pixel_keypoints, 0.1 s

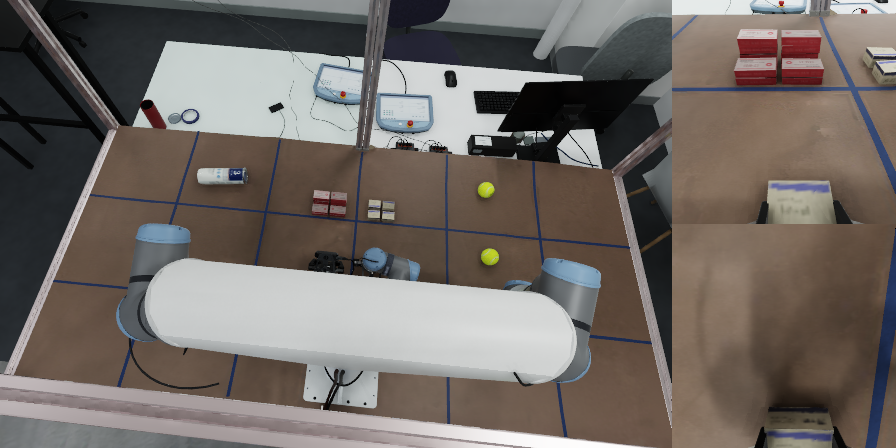R 136 169 1632, 1 17 99, -99 -10 3, 52. L -33 143 1639, 6 -34 94, 99 10 -3, 52. Camera 1573, 1 -43 -90

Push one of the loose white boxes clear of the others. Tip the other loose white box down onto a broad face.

R535558501546564500520560501 L490573504497554504488553504
